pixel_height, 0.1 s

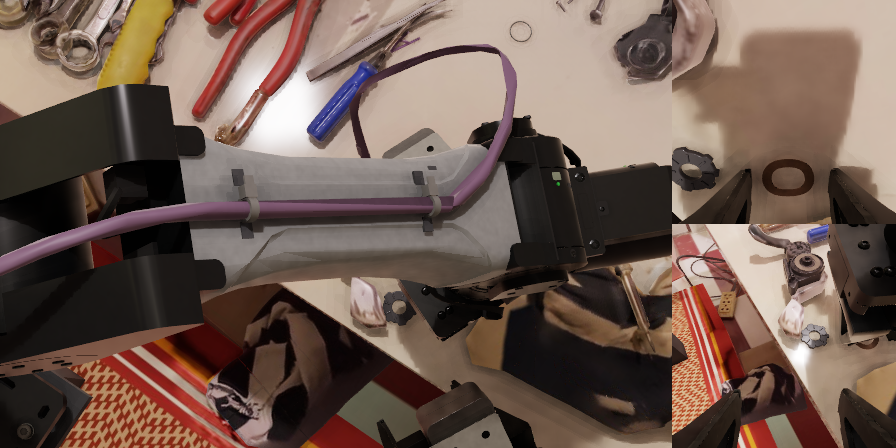R 61 718 -4, -38 56 73, 89 -1 47, 51. L 92 770 100, -1 100 -1, 84 1 54, 39. Camera 784, 0 98 18, 100 0 0

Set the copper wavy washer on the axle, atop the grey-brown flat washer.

R426419066500500500501 L457277010500499500501
